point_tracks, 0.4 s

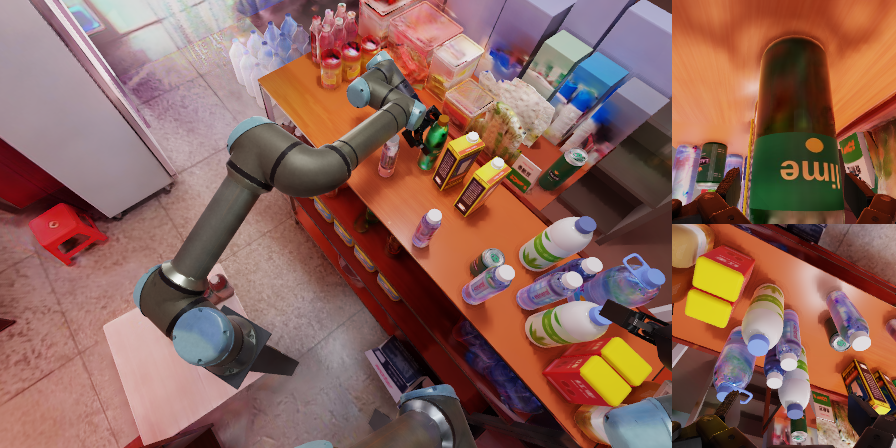R 479 156 551, 25 -2 97, -88 -43 22, 87. L 316 -247 1084, 63 76 18, 70 -65 30, 84. Camera 1793, 0 -41 -91
0: (693.3, 349.4, 0.435)
1: (673.4, 338.7, 0.539)
2: (601.6, 305.4, 0.563)
10: (414.4, 114.1, 1.063)
11: (447.0, 135.7, 1.100)
12: (426.7, 155.0, 1.069)

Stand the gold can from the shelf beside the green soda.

0: (693.3, 349.4, 0.435)
1: (673.5, 338.7, 0.539)
2: (601.5, 305.3, 0.563)
10: (407.1, 104.3, 1.056)
11: (440.1, 126.3, 1.094)
12: (419.5, 145.6, 1.062)
